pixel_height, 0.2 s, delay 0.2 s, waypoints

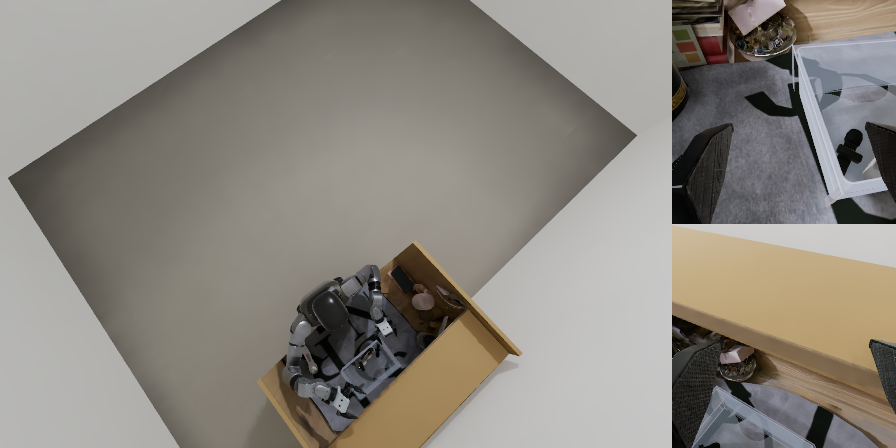R 91 1321 -362, 90 21 -38, -39 0 -92, 82. L 254 1597 -155, 42 42 -80, -88 -1 -47, 75. Camera 1730, 0 97 26, 100 0 0

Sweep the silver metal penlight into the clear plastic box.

R360405409501499501501 L389337142497508497507
